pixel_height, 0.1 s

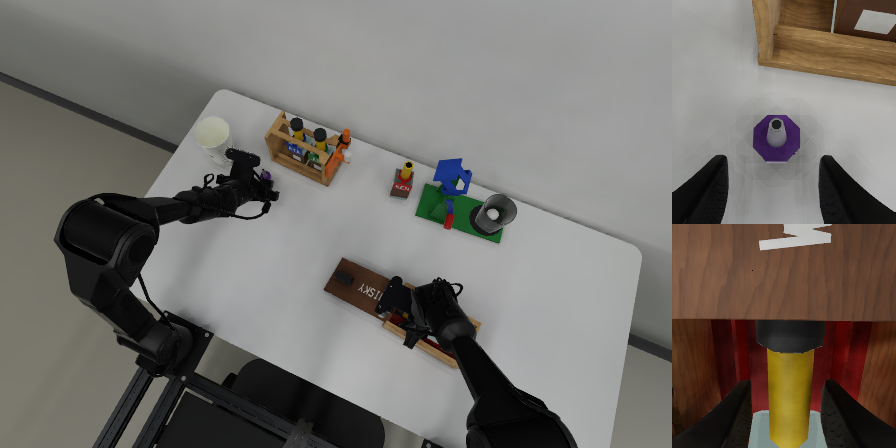R 179 835 83, 8 100 -4, 49 -1 87, 35. L -187 824 410, 20 78 59, 95 0 -32, 44. Camera 869, 0 94 34, 100 0 0

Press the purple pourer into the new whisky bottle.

R418318046500500500501 L264177033502500499501
